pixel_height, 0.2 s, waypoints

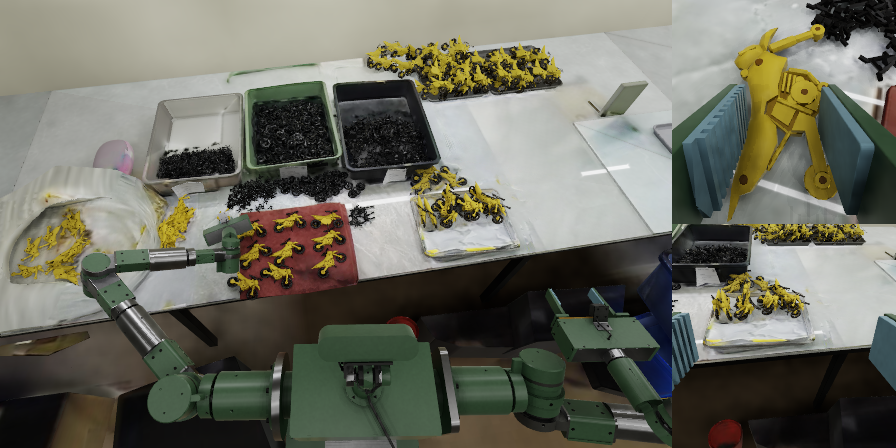R 515 775 298, 1 39 92, 100 -4 1, 86. L -407 1119 715, -33 66 67, 90 0 44, 35. Camera 1136, -1 85 53, 100 1 0

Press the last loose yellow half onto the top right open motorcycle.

R572296361500500500500 L227222017500500500465
